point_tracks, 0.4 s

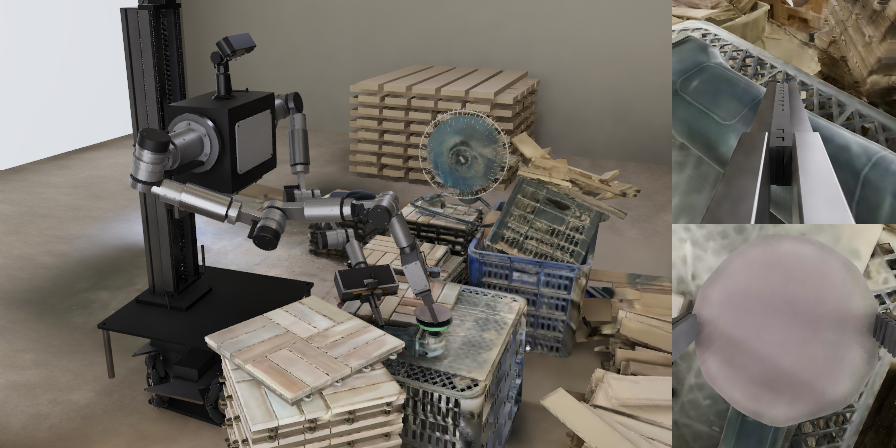R 242 212 1697, 39 86 32, -3 36 -93, 88. L 116 256 1763, 25 71 -66, -96 10 -25, 0. Camera 918, 0 -94 -34
0: (415.8, 268.5, 1.658)
1: (430.7, 298.7, 1.747)
2: (435.0, 319.5, 1.646)
10: (367.7, 286.8, 1.842)
11: (376.9, 322.9, 1.760)
12: (384.2, 321.8, 1.765)

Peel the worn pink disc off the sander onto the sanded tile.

0: (411.6, 263.5, 1.649)
1: (427.2, 295.2, 1.732)
2: (431.0, 313.4, 1.642)
10: (367.0, 282.3, 1.847)
11: (368.8, 319.5, 1.761)
12: (390.5, 316.3, 1.776)
